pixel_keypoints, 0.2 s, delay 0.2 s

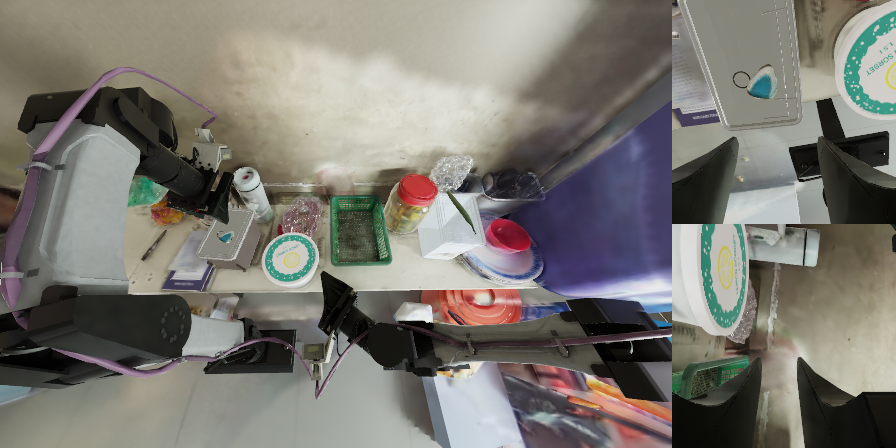R -27 135 450, -80 -44 40, -8 -59 -80, 27. L -291 -21 446, 4 27 96, 97 21 -10, 60. Camera 626, 1 -55 -84

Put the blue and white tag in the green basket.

R532631500490588494488580507 L344466654392513588371493617
